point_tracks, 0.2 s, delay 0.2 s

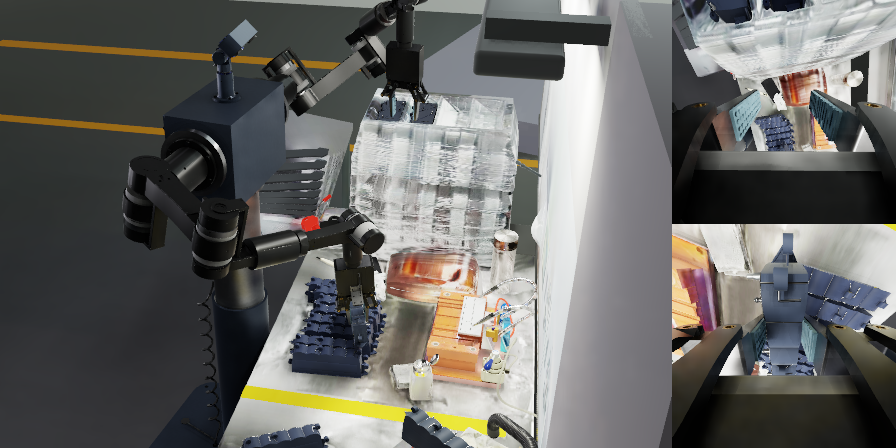R 55 237 2159, 7 71 70, -99 13 -4, 34. L 189 -304 2334, 4 78 63, 93 20 -32, 57. Base. Head 8 45. Camera 1425, 0 -87 -49
0: (355.2, 286.0, 2.075)
1: (368.0, 315.4, 2.160)
2: (347.2, 318.2, 2.158)
10: (404.6, 75.1, 2.259)
11: (417.7, 116.0, 2.322)
12: (391.1, 111.5, 2.347)
base: (0.000, 0.000, 0.000)
head: (0.138, 0.783)

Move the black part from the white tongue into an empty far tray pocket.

0: (353.8, 282.2, 2.088)
1: (367.1, 312.2, 2.171)
2: (348.3, 314.2, 2.173)
10: (402.8, 76.2, 2.250)
11: (416.3, 117.2, 2.312)
12: (389.7, 113.3, 2.336)
